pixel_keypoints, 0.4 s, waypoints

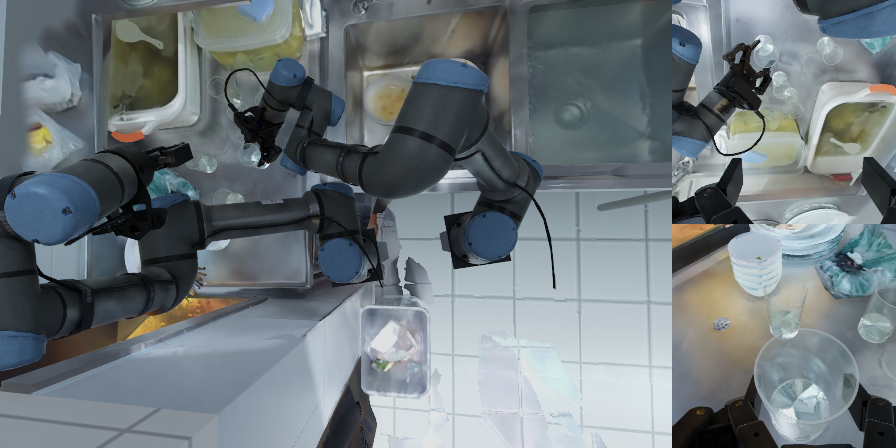R -241 -200 1131, -43 51 74, -64 -75 15, 64. L -321 -131 706, -2 -38 92, -98 17 5, 88. Camera 1575, -20 -5 -98

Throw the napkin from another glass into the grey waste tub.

R437362577427410570419395565 L294418500298401500354385500
